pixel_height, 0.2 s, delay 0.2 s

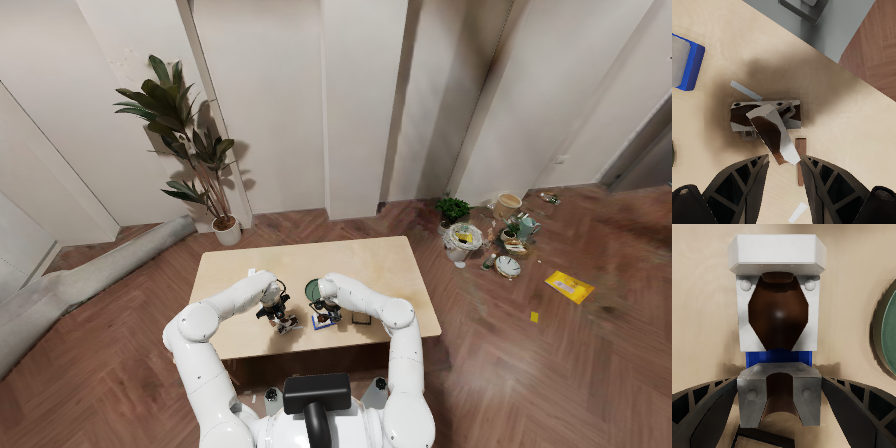R -9 1202 566, 1 100 1, -28 -1 96, 60. L -257 1132 525, 0 100 0, -80 0 -61, 24. Camera 1257, 0 73 68, 100 0 0

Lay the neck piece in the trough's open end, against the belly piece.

R333314055500500500459 L277315125500500500499
